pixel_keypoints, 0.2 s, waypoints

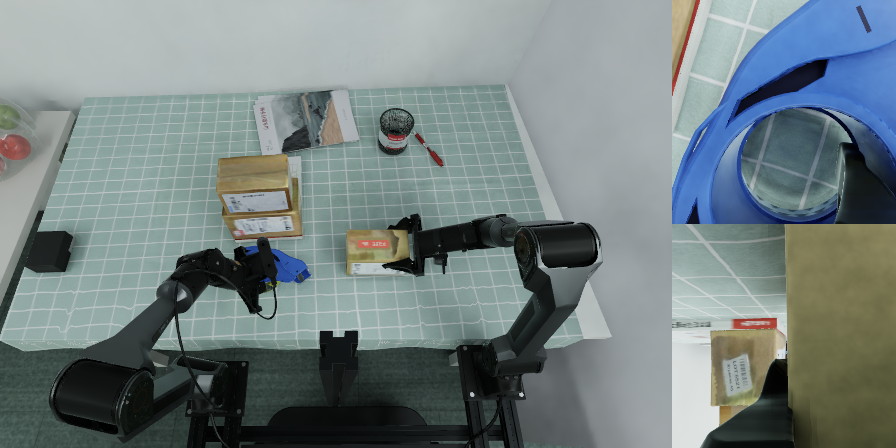R 120 59 897, -88 18 43, -4 89 -46, 75. L -160 134 873, 34 27 90, 32 87 -38, 20. Camera 891, 1 -46 -89

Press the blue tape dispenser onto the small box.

R603522494551514490551556502 L400573509435605504425557516
